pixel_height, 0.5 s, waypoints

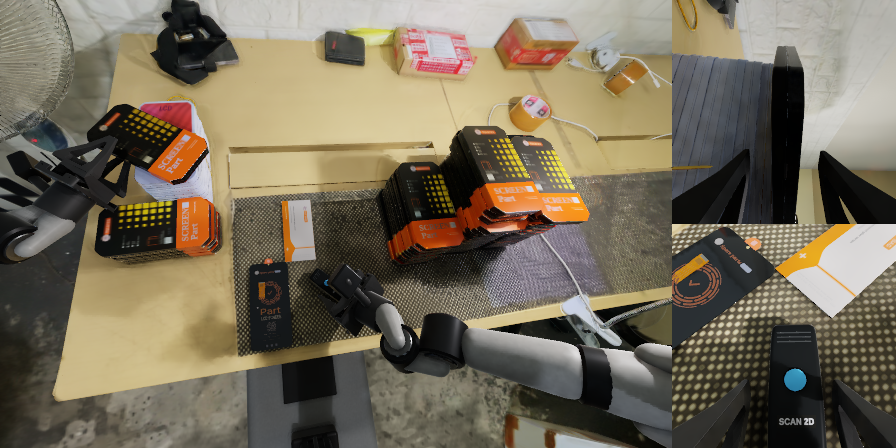R 68 564 77, -60 66 44, 58 -1 81, 50. L -318 445 285, 41 0 91, 0 -100 1, 44. Camera 583, 13 93 35, 99 -14 0

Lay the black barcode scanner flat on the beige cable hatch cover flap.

R332287020500500500477 L118151138500500500503
